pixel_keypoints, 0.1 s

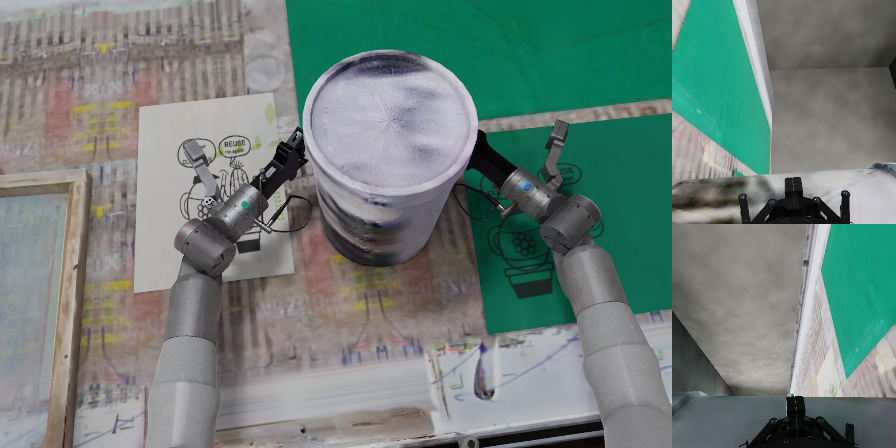R 198 -160 1092, -69 -64 34, 2 45 89, 0. L -51 -144 1078, 60 -71 37, 1 -45 -89, 0. Camera 1071, 0 -43 -90

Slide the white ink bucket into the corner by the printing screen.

R661424501607358500605368500 L431445501478372500478382500
